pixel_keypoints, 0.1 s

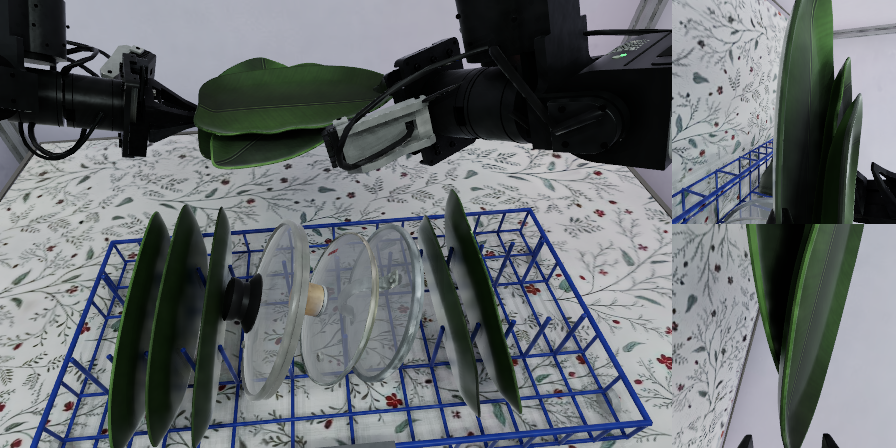R 58 -133 461, -46 -25 85, -32 -85 -42, 35. L -168 -135 520, 86 -1 50, 37 -67 -65, 2. Camera 486, -3 -68 -73

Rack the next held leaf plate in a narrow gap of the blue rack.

R618319526552356522536279519 L255320500368330503365348497
